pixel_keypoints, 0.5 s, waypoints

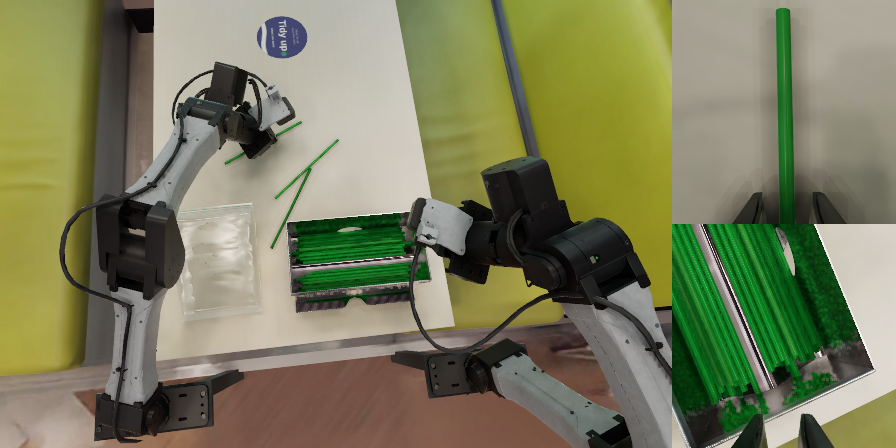R 150 26 624, -45 1 89, 28 -95 15, 14. L -146 -194 902, 36 -6 93, 54 82 -16, 18. Camera 833, 5 -28 -96

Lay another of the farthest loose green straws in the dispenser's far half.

R736571541658562535677533543 L402361506435381508430370505
